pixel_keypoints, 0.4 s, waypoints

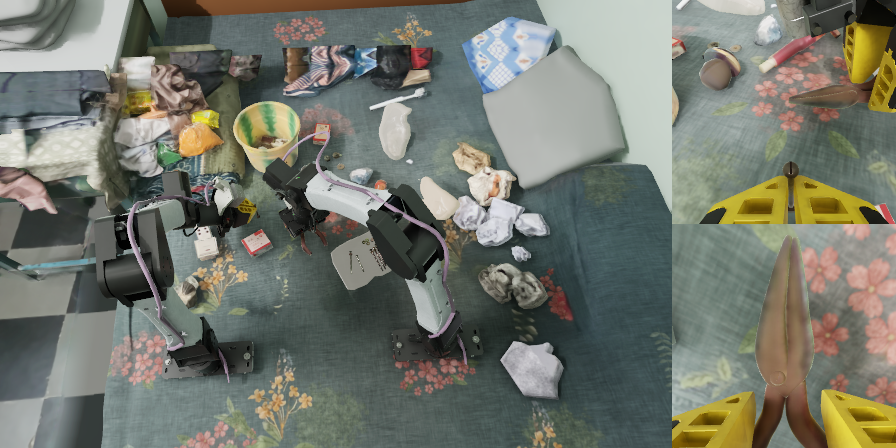R -81 2 1026, -10 31 94, 84 -49 25, 34. L -209 -36 1019, 85 -12 52, 38 81 -44, 3. Camera 981, -1 -46 -89

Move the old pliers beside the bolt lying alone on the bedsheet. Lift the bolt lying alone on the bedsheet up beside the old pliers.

R462491529456518529468507524 L368486500418482502415475498
